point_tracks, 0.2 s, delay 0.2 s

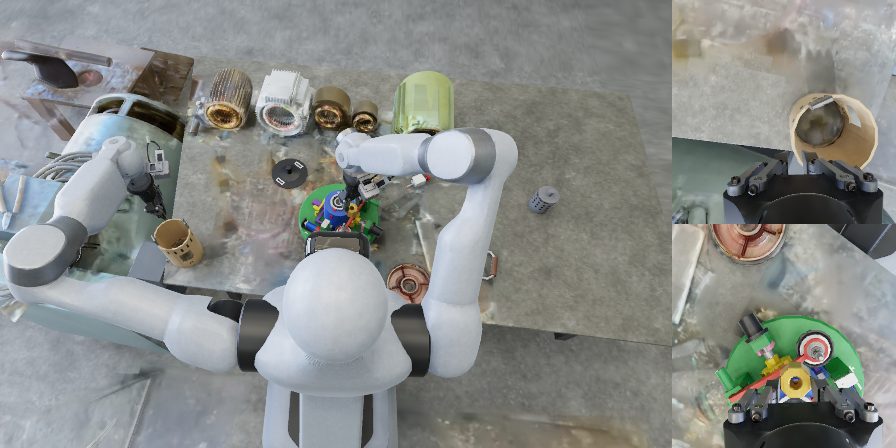R 48 -47 1247, -2 43 90, -87 43 -23, 34. L -527 -26 1258, -2 46 89, 21 87 -45, 16. Camera 1291, 1 -46 -89
0: (354.3, 188.3, 1.139)
1: (359.5, 204.7, 1.253)
2: (344.0, 212.2, 1.241)
10: (149.3, 194.9, 1.152)
11: (164.6, 220.6, 1.250)
12: (164.3, 210.5, 1.267)

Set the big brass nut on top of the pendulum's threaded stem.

0: (346.3, 198.6, 1.131)
1: (347.9, 217.5, 1.240)
2: (342.6, 220.9, 1.235)
10: (149.2, 194.8, 1.152)
11: (164.5, 220.5, 1.250)
12: (164.3, 210.4, 1.266)
